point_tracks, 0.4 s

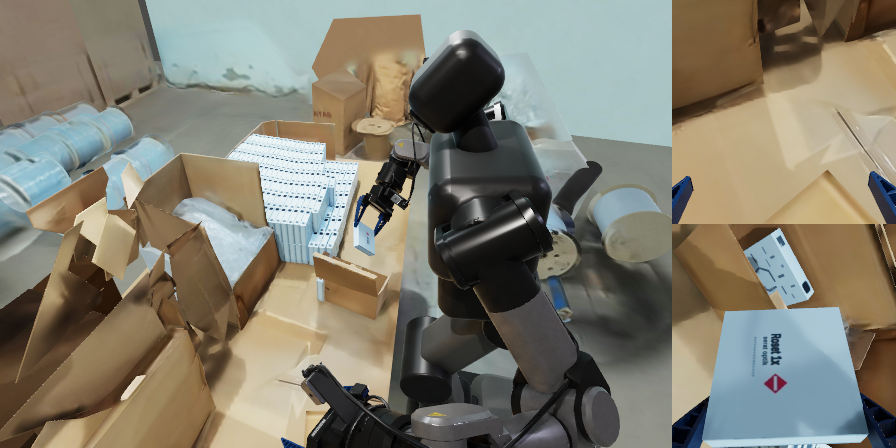R 93 17 1211, -43 89 -13, -65 -41 -64, 84. L -50 339 665, -65 16 74, 60 -49 64, 101. Camera 909, 0 -80 -60
0: (380.8, 196.3, 1.227)
1: (374.6, 235.8, 1.244)
2: (354.9, 222.7, 1.178)
10: (354.9, 434.4, 0.576)
11: (328.7, 390.7, 0.703)
12: (283.8, 446.7, 0.626)

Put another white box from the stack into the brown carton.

0: (385.8, 188.1, 1.177)
1: (375.1, 226.2, 1.198)
2: (369.7, 222.3, 1.141)
